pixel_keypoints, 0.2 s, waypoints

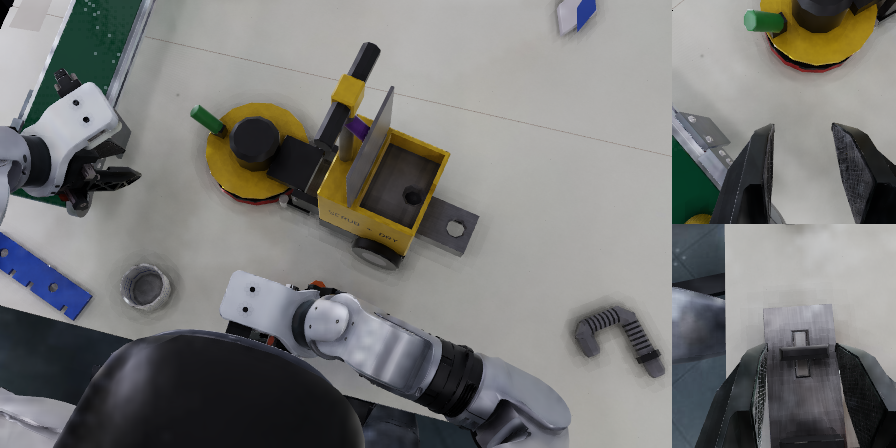R -88 105 704, -60 4 80, 30 -91 27, 36. L -226 -67 679, 48 -7 88, 56 79 -24, 32. Camera 761, 0 -28 -96

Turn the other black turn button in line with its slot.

R482654504414671505429606502 L192405500303433501282384499
